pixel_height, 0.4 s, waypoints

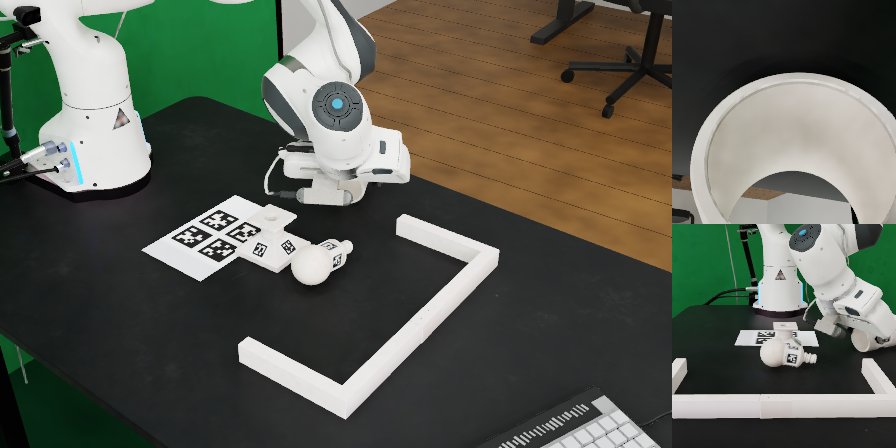R 19 694 1202, 6 77 64, -100 0 10, 79. Camera 740, 0 55 84, 100 0 0

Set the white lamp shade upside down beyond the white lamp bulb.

R355138110451503509501
